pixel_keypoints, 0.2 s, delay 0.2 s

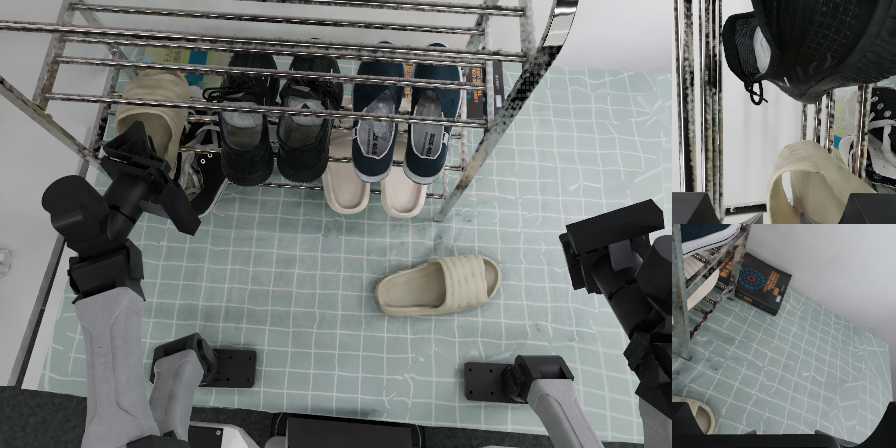R 379 33 653, 6 -60 80, 89 -33 -32, 49. L -309 -142 701, 31 -83 46, 1 49 87, 31. Camera 915, 0 -30 -96

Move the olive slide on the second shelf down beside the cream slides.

R793624500729545501782521499 L265422500311347494300317499
